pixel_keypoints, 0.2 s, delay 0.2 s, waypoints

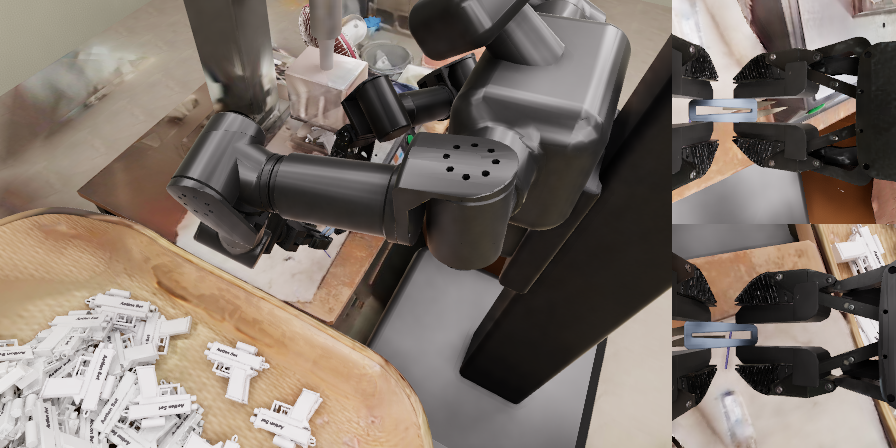R -8 5 1088, -22 81 55, -69 -52 49, 23. L -37 28 1070, 54 8 84, 70 52 -50, 20. Camera 975, 0 -59 -81

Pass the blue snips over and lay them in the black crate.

R508442500500506506494500496 L455512500494528494477507506
